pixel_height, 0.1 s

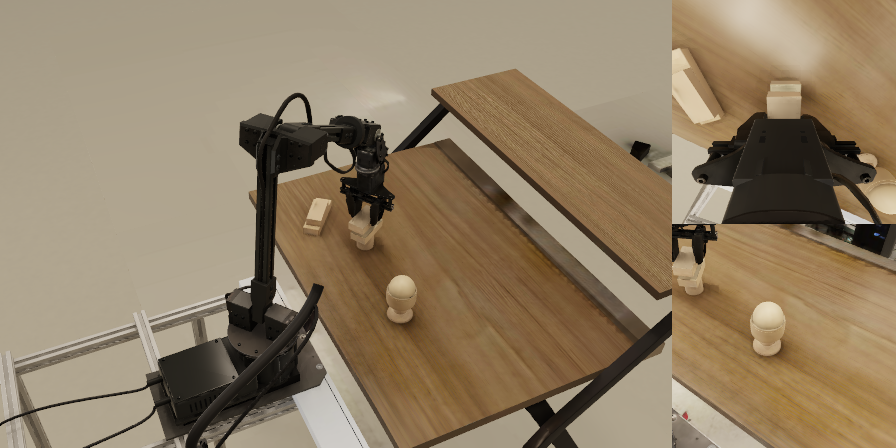R 50 797 984, 0 100 -1, 84 0 -53, 29. Camera 869, 0 64 77, 100 0 0

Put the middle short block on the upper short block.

R367211076501500499489
